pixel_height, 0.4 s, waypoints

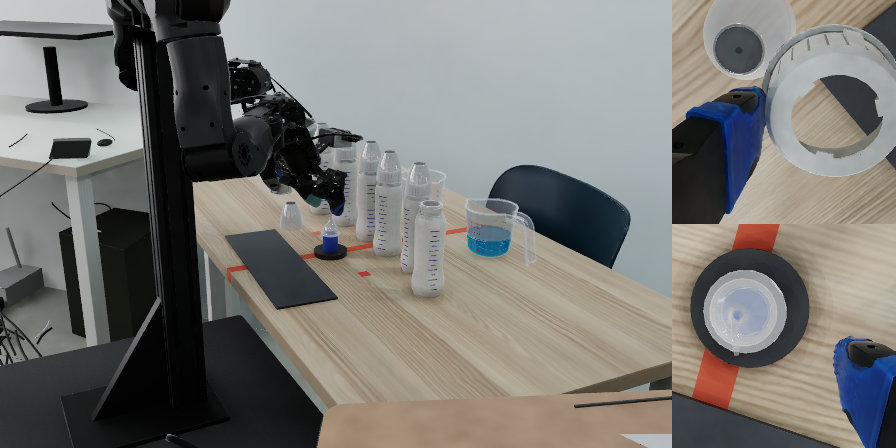R -17 410 1225, 38 87 32, 65 0 -76, 51. L -108 406 1354, 25 96 -7, -33 1 -94, 38. Camera 508, 0 34 94, 100 0 0

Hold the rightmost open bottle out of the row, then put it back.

R351223102534501459505 L298188115500501498482
